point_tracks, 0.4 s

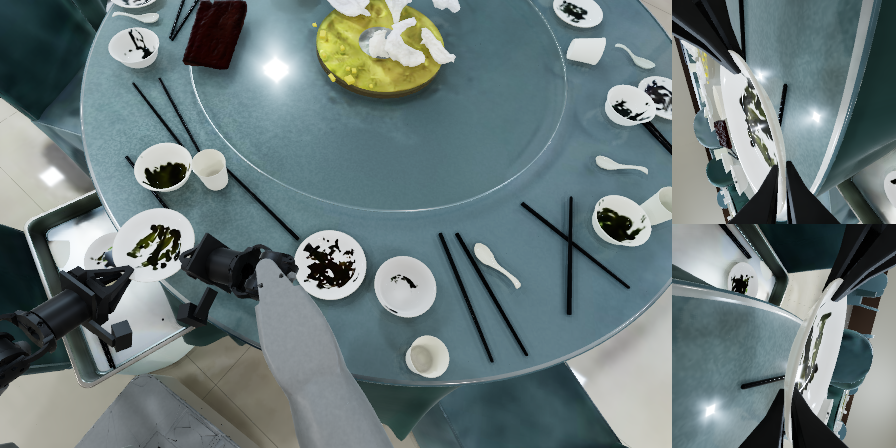R -268 59 680, -83 -9 55, -44 -50 -75, 5. L -365 86 662, 42 -44 79, -35 73 59, 6. Camera 737, 5 -40 -91
0: (232.3, 267.5, 0.615)
1: (191.6, 260.0, 0.690)
2: (181.5, 254.0, 0.671)
10: (57.8, 316.8, 0.567)
11: (126.6, 277.8, 0.670)
12: (126.9, 268.2, 0.655)

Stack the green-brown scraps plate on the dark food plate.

0: (232.2, 267.0, 0.614)
1: (195.6, 261.9, 0.696)
2: (176.7, 250.6, 0.662)
10: (57.6, 315.9, 0.567)
11: (126.5, 276.2, 0.668)
12: (126.8, 268.7, 0.657)
